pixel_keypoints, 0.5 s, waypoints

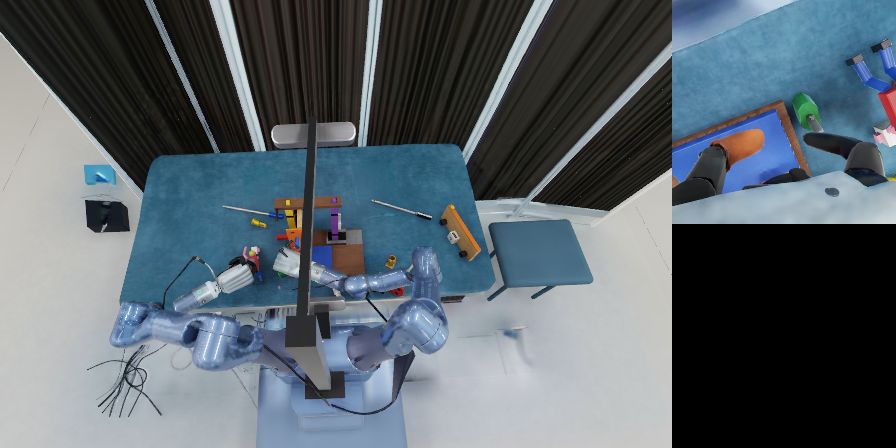R -168 164 1240, -14 39 91, -94 -33 -1, 31, tips 2 100 114, -8 127 135, -13 79 74, -29 85 66, -47 88 59. L -327 136 1228, -12 -36 93, 98 -19 5, 34, tips -2 100 115, 14 132 135, 23 76 91, 36 82 75, 55 87 71. Camera 1265, -1 -48 -88

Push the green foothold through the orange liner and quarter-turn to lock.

R437548519447569512436565516r500500500l500500500 L401584500415556500397561500i500500500
